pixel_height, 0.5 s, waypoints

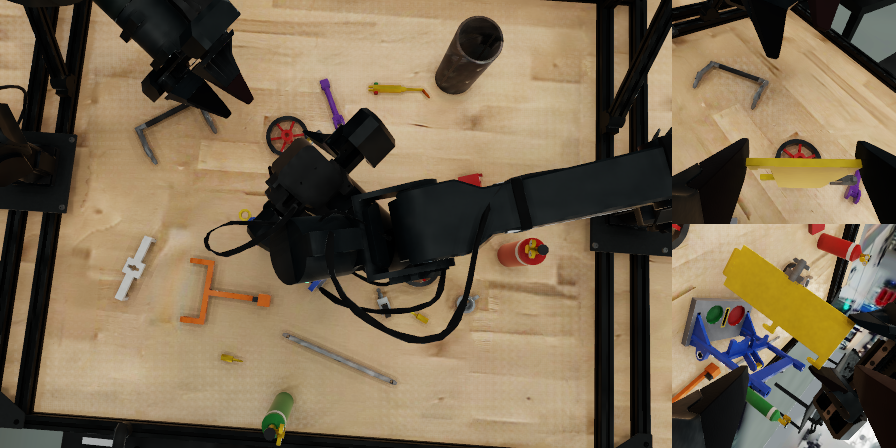R -126 554 216, 65 49 -57, 60 -80 -1, 57. L -52 560 153, -53 55 65, 70 -15 70, 56. Camera 756, 0 99 12, 100 0 0

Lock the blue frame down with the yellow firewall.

R230128185518508487501 L306206168477493497459
